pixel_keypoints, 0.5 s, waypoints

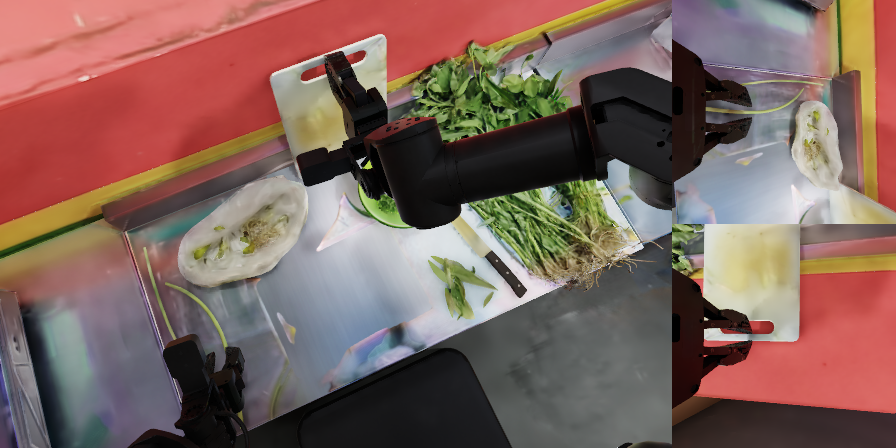R -9 -270 778, -38 -79 48, -10 -48 -87, 15. L -215 244 867, -17 -20 97, 94 -33 10, 23. Camera 970, 1 -27 -96

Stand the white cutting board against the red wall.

R524333502497278510493244493 L381747500398688500374702500
